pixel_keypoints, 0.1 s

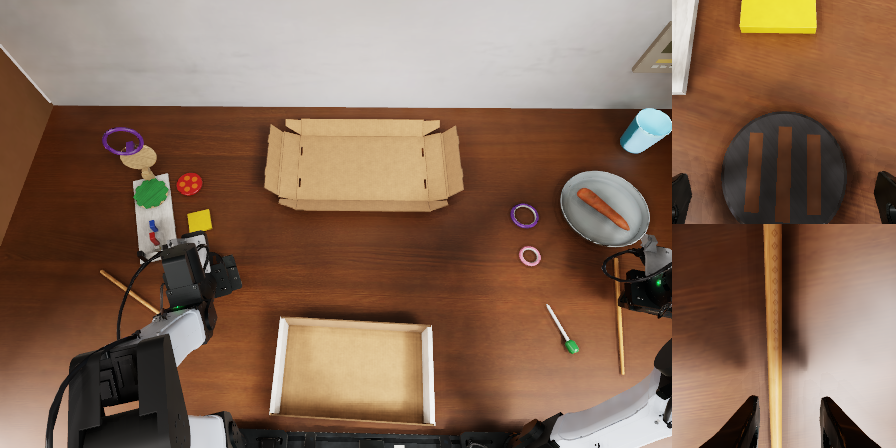R 572 154 842, 3 40 92, 98 18 -11, 31. L -266 93 893, -17 -24 96, 96 -26 10, 89. Camera 868, -1 -42 -91

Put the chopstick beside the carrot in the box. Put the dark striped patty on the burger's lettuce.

R827603516773624512797632514 L364596511399552509345573509
